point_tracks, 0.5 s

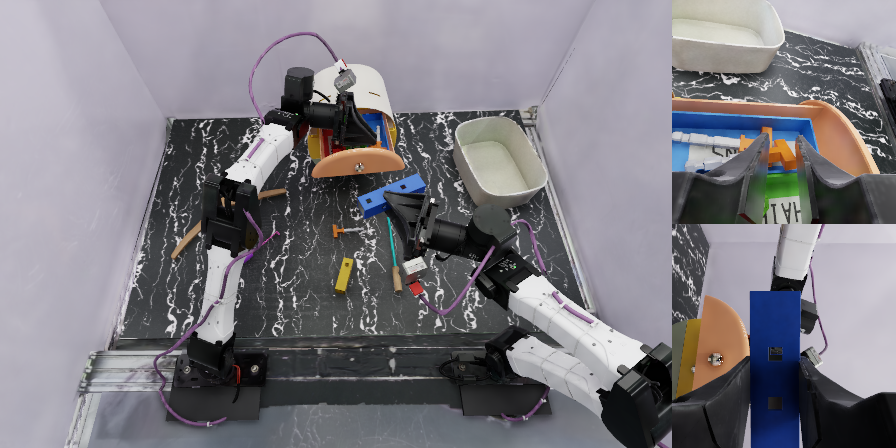R 97 -37 770, -95 -26 18, -3 -50 -87, 32. L 83 -202 943, 99 12 0, -8 63 -77, 21. Camera 951, -3 -50 -86
0: (451.3, 220.9, 0.749)
1: (386.5, 211.8, 0.793)
2: (388.7, 196.9, 0.748)
10: (320.2, 130.0, 0.942)
11: (371.8, 140.6, 0.927)
12: (371.9, 132.3, 0.958)

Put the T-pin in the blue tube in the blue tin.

0: (451.3, 221.0, 0.749)
1: (387.2, 207.5, 0.779)
2: (388.0, 201.8, 0.762)
10: (319.2, 119.9, 0.914)
11: (372.5, 130.7, 0.898)
12: (372.6, 122.4, 0.930)
